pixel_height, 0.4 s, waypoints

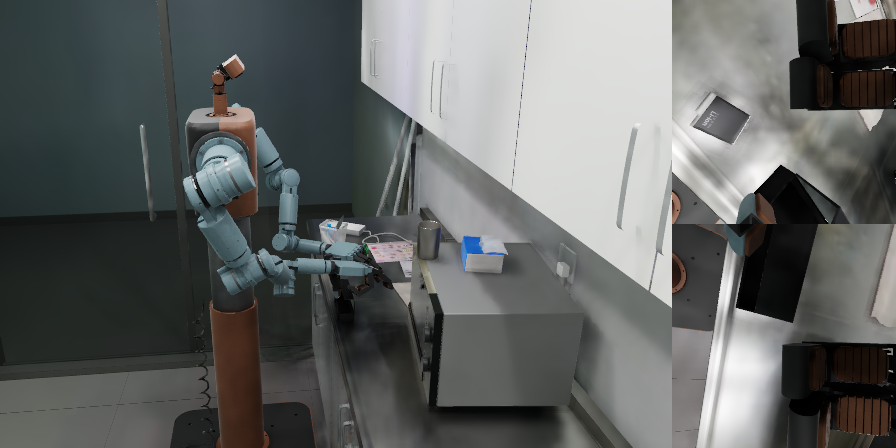R 67 905 1803, -6 100 -8, -99 -4 16, 145, tips -78 -41 124, -124 -202 93, -100 -216 87, -14 -82 61, 5 -92 53. L 56 929 1942, 7 99 -10, 99 -8 -10, 141, tips -81 49 120, -116 207 90, -90 218 87, -12 82 61, 8 92 53. Camera 992, 0 34 94, 100 0 0

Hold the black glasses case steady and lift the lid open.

R359295087499500500499t500500500i500501501m500501501r500500500l500500500 L354287052498497498504t508498499i499501499m499501499r500500500l500500500
